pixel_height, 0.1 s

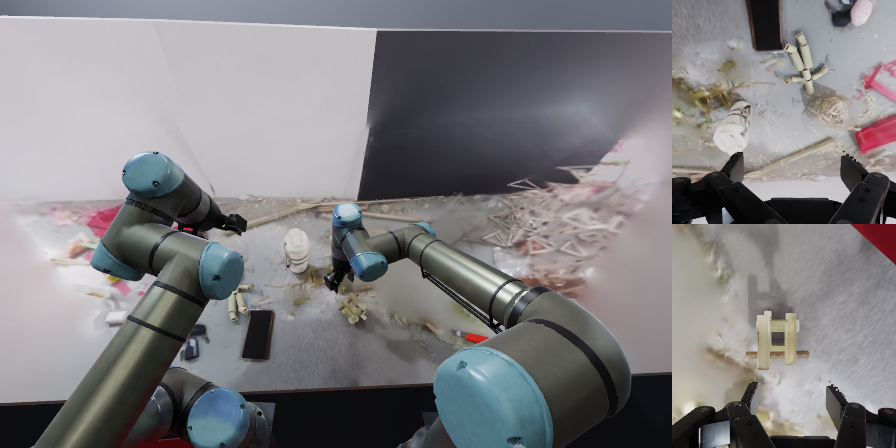R 49 799 512, 1 100 -1, -74 0 -67, 64. L -273 545 504, 1 89 46, -100 -2 5, 88. Camera 962, 2 71 70, 100 -3 0

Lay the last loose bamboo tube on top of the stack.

R341283162500500501524
